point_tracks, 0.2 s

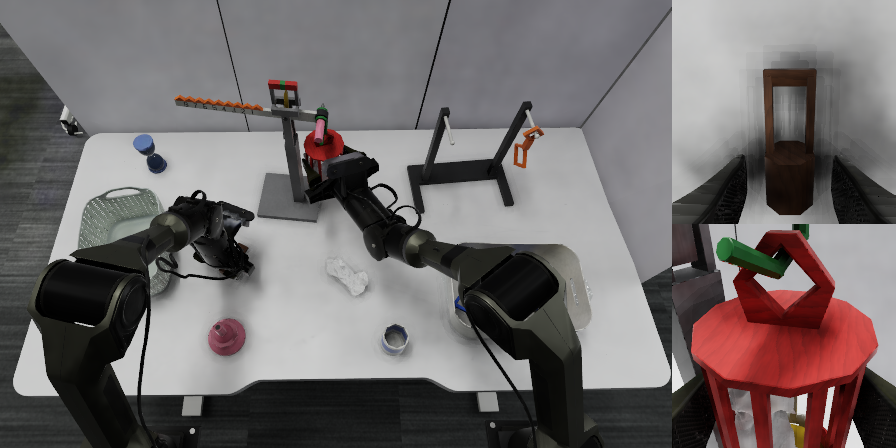R -22 -128 848, -49 -69 54, 87 -44 22, 70. L -219 88 902, 0 46 89, 88 41 -22, 47. Camera 857, 0 -46 -89
0: (356.4, 198.3, 0.783)
1: (303.4, 166.8, 0.838)
2: (344.6, 147.5, 0.858)
10: (213.2, 242.0, 0.795)
11: (241.6, 274.6, 0.894)
12: (214.2, 260.3, 0.909)

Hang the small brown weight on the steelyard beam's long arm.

0: (356.4, 198.2, 0.783)
1: (312.7, 162.3, 0.843)
2: (335.5, 151.6, 0.853)
10: (213.3, 243.1, 0.797)
11: (241.5, 274.7, 0.896)
12: (215.5, 261.1, 0.910)
